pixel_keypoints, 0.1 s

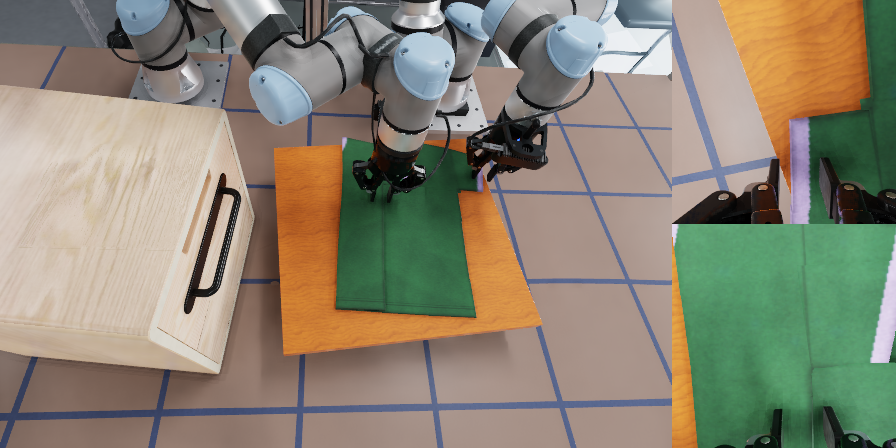R 92 -58 713, -7 49 87, 100 8 4, 31. L 319 -109 763, -6 48 87, -98 -21 4, 31. Camera 713, 6 -48 -87

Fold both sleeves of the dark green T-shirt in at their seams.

R559398495534455496556458496 L674367495635422496658429496
